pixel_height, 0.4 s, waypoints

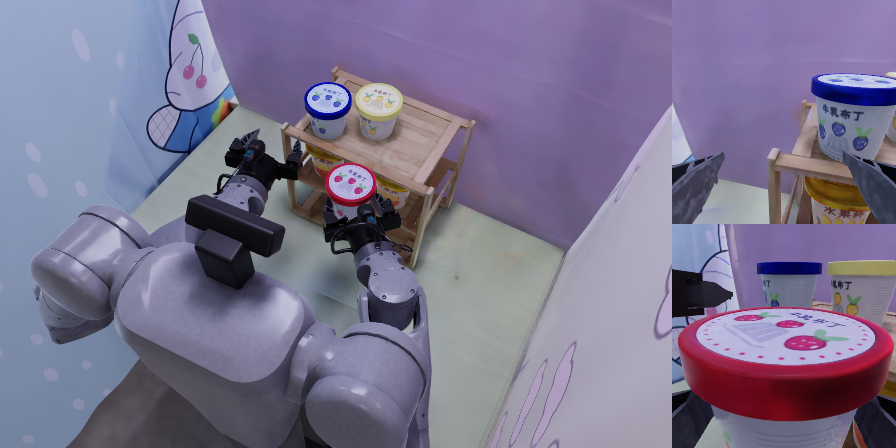R 26 818 617, -24 15 96, 97 1 24, 75. L -114 782 730, 25 14 96, 97 0 -25, 82. Camera 1107, 0 83 56, 100 0 0

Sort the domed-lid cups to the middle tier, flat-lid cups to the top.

R379164350502501499495 L278139325500500500501
